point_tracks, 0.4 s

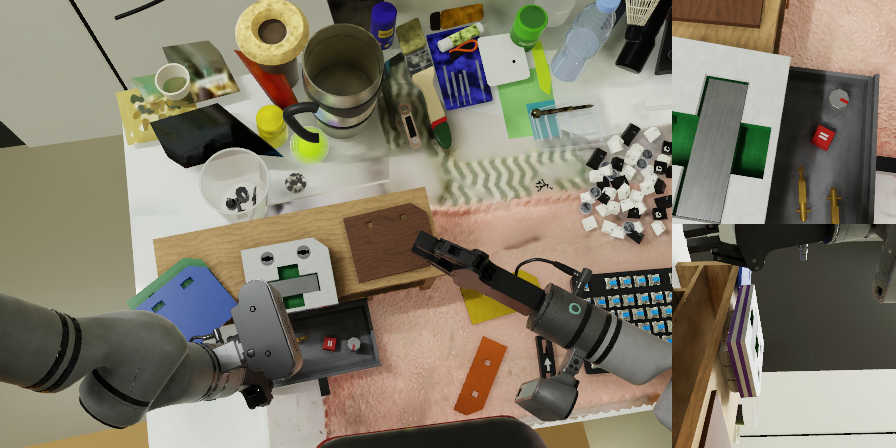R 101 26 823, -88 -46 13, 0 -27 -96, 28. L -87 176 910, 25 17 95, 34 91 -25, 11. Camera 989, 0 -27 -96
0: (525.7, 298.6, 0.807)
1: (424.8, 252.1, 0.846)
2: (429.7, 241.9, 0.800)
10: (226.2, 369.9, 0.796)
11: (268.9, 379.9, 0.907)
12: (260.9, 355.8, 0.914)

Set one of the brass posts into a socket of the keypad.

0: (525.7, 298.7, 0.807)
1: (424.7, 252.3, 0.846)
2: (429.7, 242.0, 0.800)
10: (250.5, 366.3, 0.834)
11: (288.5, 376.4, 0.945)
12: (281.1, 353.8, 0.952)
